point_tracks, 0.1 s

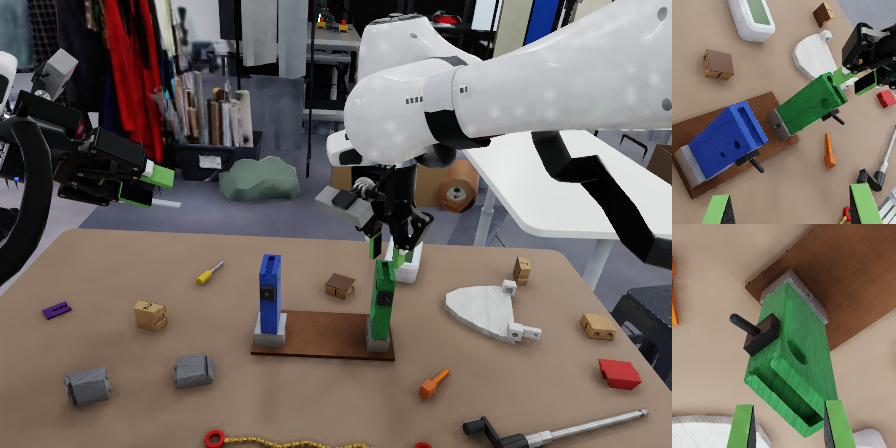R 80 48 742, 3 84 53, -78 -31 54, 38. L -232 -45 607, 75 26 61, 66 -34 -67, 60. Camera 593, 6 -87 -49
0: (389.2, 186.5, 0.678)
1: (402.9, 260.9, 0.726)
2: (371.9, 248.1, 0.758)
10: (50.8, 156.9, 0.534)
11: (168.5, 176.4, 0.580)
12: (143.3, 200.6, 0.634)

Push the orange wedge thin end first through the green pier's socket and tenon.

0: (385.9, 186.4, 0.674)
1: (400.2, 261.5, 0.721)
2: (372.8, 246.2, 0.758)
10: (50.7, 157.0, 0.534)
11: (168.4, 176.4, 0.580)
12: (143.3, 200.6, 0.634)
